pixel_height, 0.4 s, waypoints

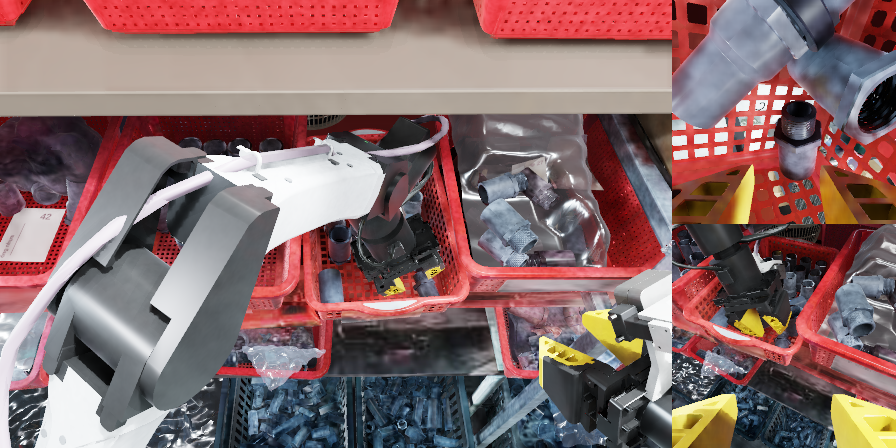R 215 406 166, -40 45 80, 89 -2 46, 47. L 106 567 318, 40 91 -2, 88 -39 26, 34. Camera 617, 0 81 58, 100 0 0

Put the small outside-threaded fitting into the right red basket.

R573337212500500500501 L419285033489505485500
